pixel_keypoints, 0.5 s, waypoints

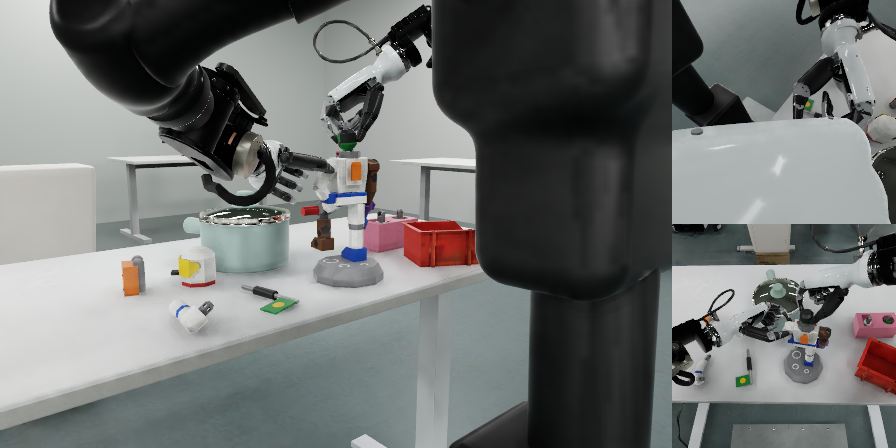R 18 -139 869, -17 77 -62, -97 -1 26, 28, tips -67 132 180, -67 175 195, -65 125 142, -84 131 131, -103 137 119. L -16 -90 856, 87 -9 48, -49 -15 86, 26, tips 38 113 195, 42 173 209, 45 124 155, 66 127 146, 87 134 139. Camera 254, 0 -98 -18

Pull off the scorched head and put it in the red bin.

R521289495516354498505355490t500500500i500501500 L421419500488414487494415513i500500500
